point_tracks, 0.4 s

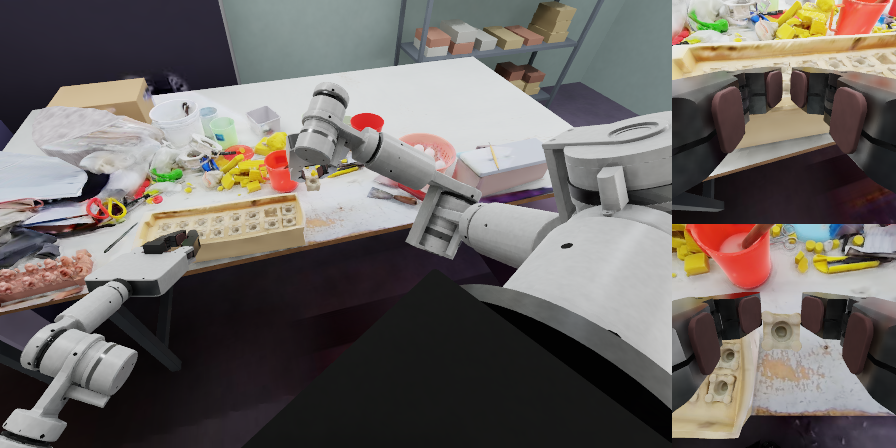R -78 -153 1008, -15 16 97, 97 -16 18, 35. L -410 32 894, 4 -34 94, 100 1 -3, 22. Base. Head -42 48. Camera 785, -1 -67 -74
0: (314.6, 162.0, 0.891)
1: (302.6, 176.6, 1.003)
2: (319.9, 174.2, 1.013)
10: (166.3, 253.7, 0.781)
11: (196.7, 235.6, 0.893)
12: (181.9, 235.4, 0.894)
base: (0.000, 0.000, 0.000)
head: (-0.736, 0.836)

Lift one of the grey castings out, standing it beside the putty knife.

0: (320.0, 159.5, 0.896)
1: (307.9, 175.6, 1.008)
2: (324.6, 173.2, 1.018)
10: (166.3, 253.7, 0.781)
11: (196.6, 235.6, 0.893)
12: (182.0, 235.4, 0.894)
